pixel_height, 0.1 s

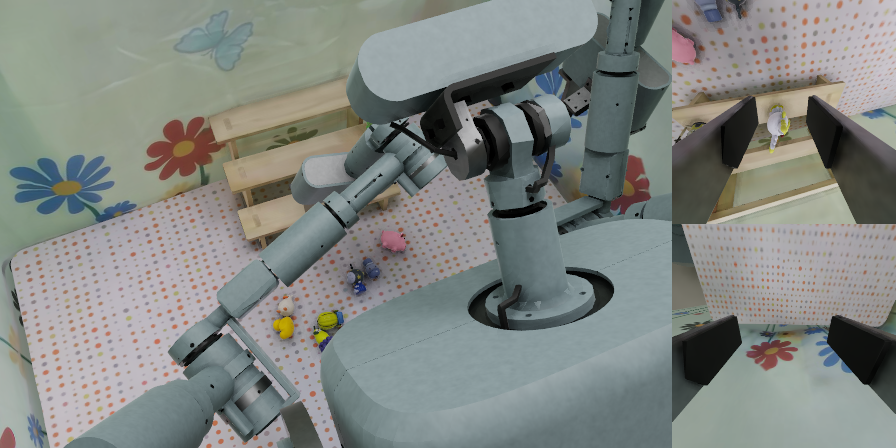R 388 754 626, 3 100 -3, -42 4 91, 88. L -20 872 572, -28 93 24, -93 -21 -29, 48. Camera 1004, 0 85 52, 100 0 0

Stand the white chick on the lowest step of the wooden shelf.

R583135250500500500500 L323209127498501499499
